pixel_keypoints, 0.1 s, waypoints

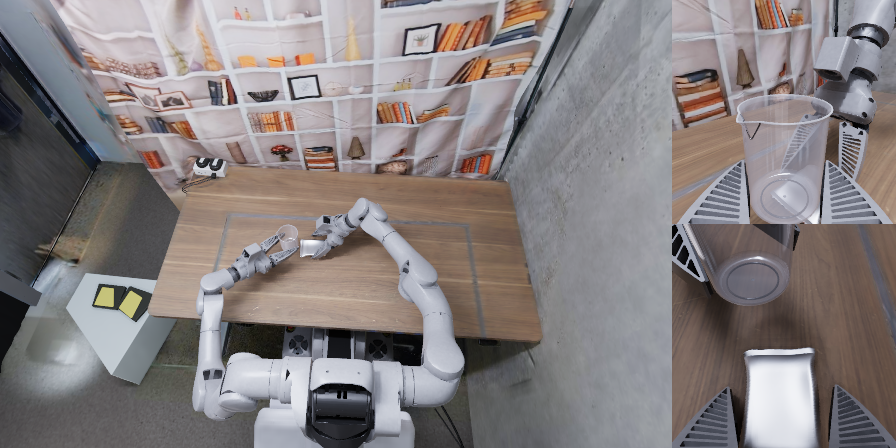R -88 91 1556, -59 42 69, -2 -86 51, 94. L -183 71 1466, 71 -42 56, 68 64 -37, 73. Camera 1404, 2 -52 -86

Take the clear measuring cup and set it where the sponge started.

R499507477481547475481506480 L428549499460538502447518499
